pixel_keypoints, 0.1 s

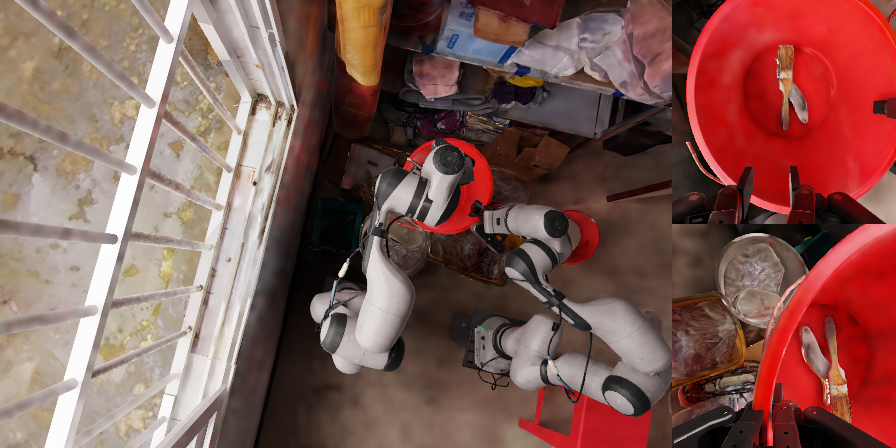R 449 -33 1347, -26 -9 96, -74 -62 -26, 5. L 274 -106 1222, 10 8 99, 80 59 -13, 34. Camera 2176, -1 -10 -100

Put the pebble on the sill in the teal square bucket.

R660489500638488499635482501 L580439461582463465566440465
